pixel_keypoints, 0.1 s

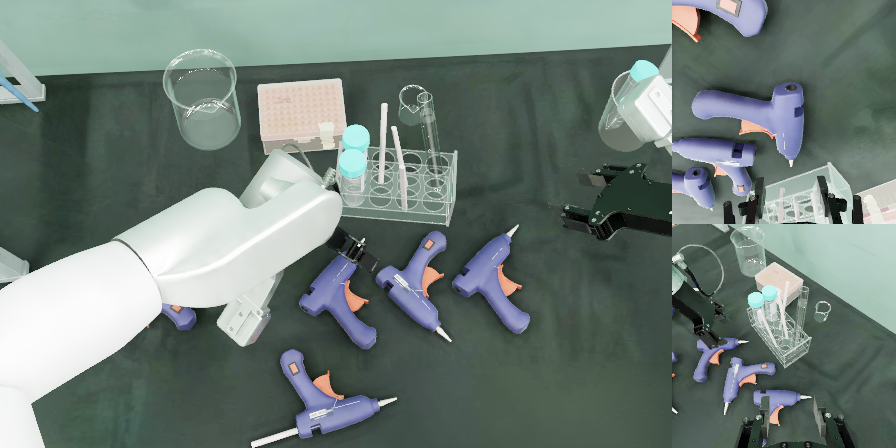R 249 -31 933, -57 -16 80, 65 -68 33, 42. L 7 25 1096, 25 19 95, -81 -49 32, 51. Camera 1071, 0 -44 -90

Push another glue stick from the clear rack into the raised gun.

R842478498725479499757424497 L481507510485514508529557509
